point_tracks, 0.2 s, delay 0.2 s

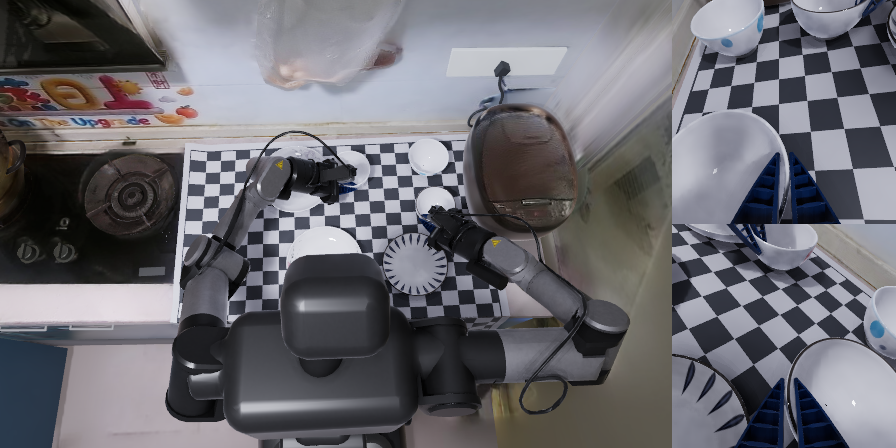R 243 -14 1228, -53 -34 78, 59 -80 5, 8. L 47 -105 1268, 79 9 61, 4 98 -20, 8. Camera 1206, -1 -35 -94
0: (456.2, 234.5, 1.135)
1: (421.2, 223.1, 1.228)
2: (427.1, 214.9, 1.229)
10: (318.3, 181.0, 1.194)
11: (352.8, 191.7, 1.265)
12: (352.3, 182.4, 1.270)

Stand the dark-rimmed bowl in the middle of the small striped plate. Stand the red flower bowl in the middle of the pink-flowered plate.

0: (461.4, 242.4, 1.079)
1: (422.2, 232.2, 1.168)
2: (425.7, 225.5, 1.169)
10: (310.9, 178.6, 1.119)
11: (348.3, 190.9, 1.187)
12: (348.5, 183.7, 1.190)
